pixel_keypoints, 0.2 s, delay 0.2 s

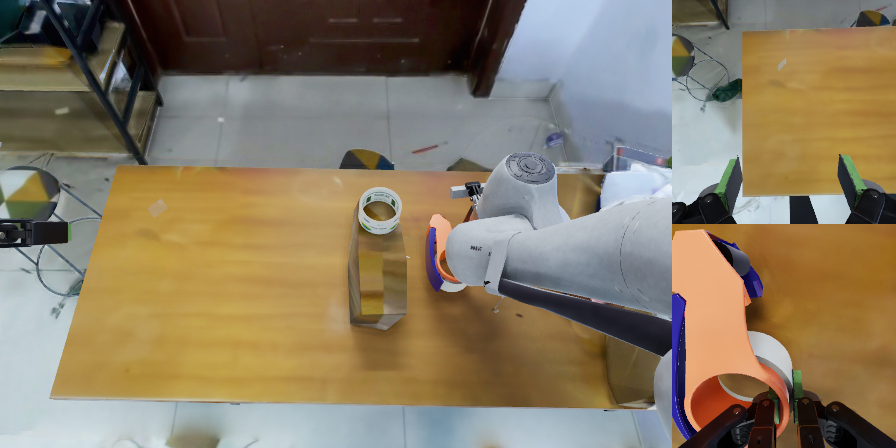R 278 85 954, 0 48 88, 98 -16 9, 14. L -411 9 625, 1 -2 100, 100 1 -1, 88. Camera 954, 0 -47 -88

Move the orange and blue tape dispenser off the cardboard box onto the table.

R649531528628568526637565524
